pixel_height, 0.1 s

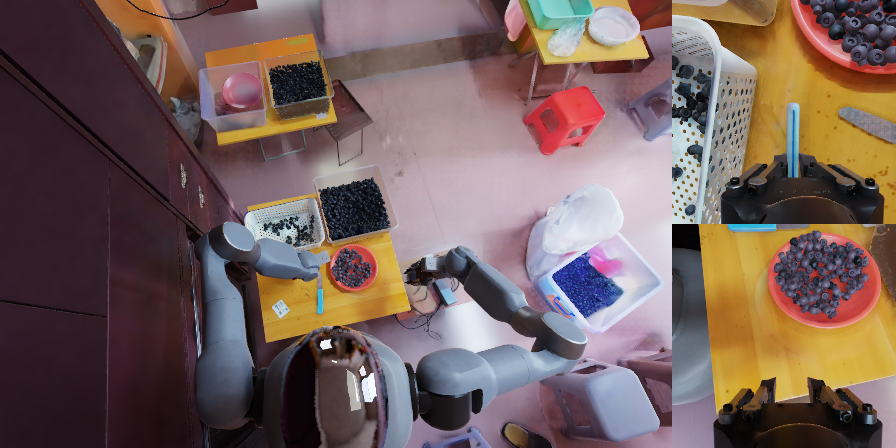R 266 1351 277, -42 91 1, 0 -1 100, 33. L -143 1419 345, -13 96 24, 39 27 -88, 14. Camera 1459, 0 94 35, 100 1 0

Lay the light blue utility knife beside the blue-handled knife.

R406278108500500500501 L305269042500481499486
